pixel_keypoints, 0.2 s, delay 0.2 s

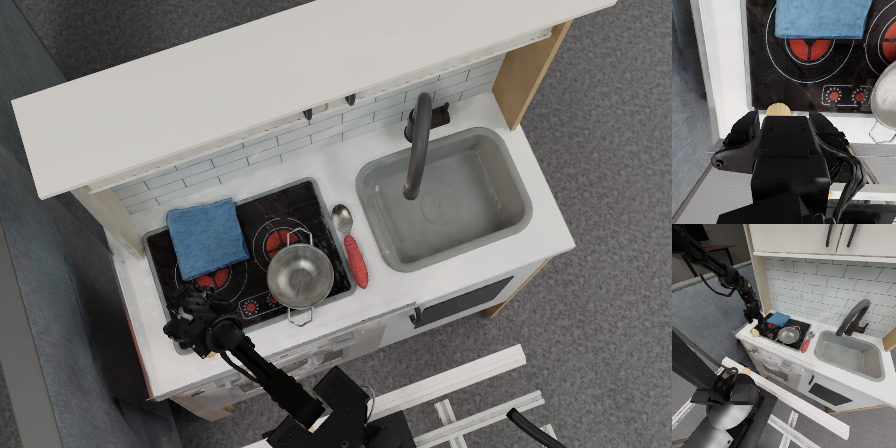R -182 140 1198, -3 27 96, 93 -35 12, 52. Camera 1325, 0 -28 -96

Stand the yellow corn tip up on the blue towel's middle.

R354645502343681502391651501
